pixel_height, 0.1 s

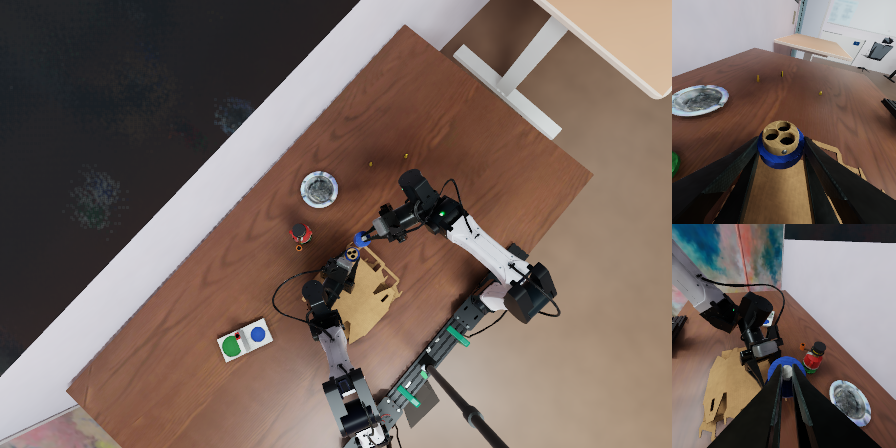R 71 1083 114, -85 32 -42, -47 -9 88, 11. L 33 1244 70, 50 31 80, 86 -15 -48, 42. Camera 1345, -1 99 13, 100 1 0

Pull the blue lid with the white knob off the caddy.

R377229232496517494489 L351257101500500500489
